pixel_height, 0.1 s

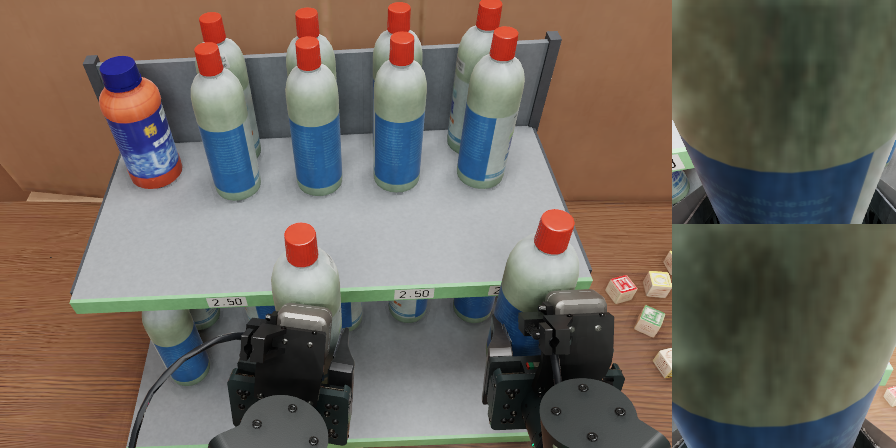R 160 482 297, -1 22 98, 100 -1 2, 57. L -47 484 293, 17 22 96, 98 2 -18, 57. Camera 793, -3 74 67, 100 5 0

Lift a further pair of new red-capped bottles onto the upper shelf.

R535241395511493505460 L299254394509509493459
